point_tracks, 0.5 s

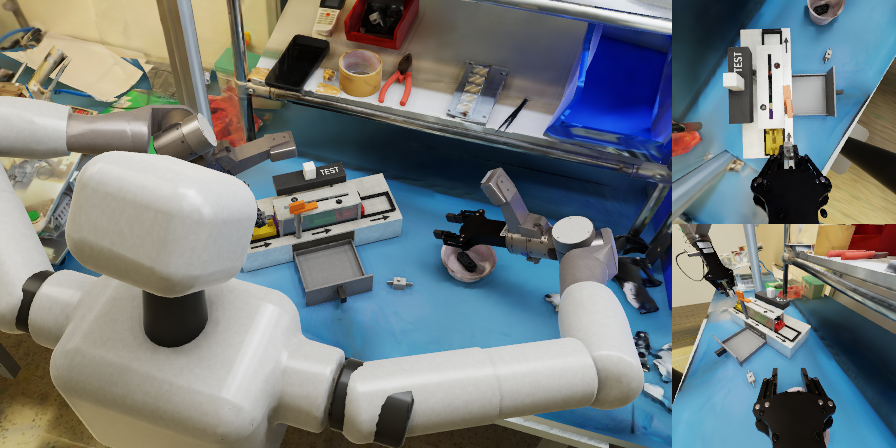R 214 4 1262, -73 -12 67, 57 -64 51, 42. L -147 -11 1245, 37 49 79, 28 75 -60, 15. Camera 1108, 0 -63 -78
0: (502.9, 234.2, 1.182)
1: (438.9, 236.7, 1.247)
2: (454.3, 216.2, 1.278)
10: (227.2, 184.5, 1.150)
11: (260.6, 225.4, 1.234)
12: (256.7, 211.7, 1.255)

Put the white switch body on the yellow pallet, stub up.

0: (504.7, 232.3, 1.183)
1: (441.0, 234.4, 1.249)
2: (456.2, 214.6, 1.280)
10: (226.5, 179.5, 1.187)
11: (257.7, 217.1, 1.276)
12: (255.5, 209.6, 1.288)
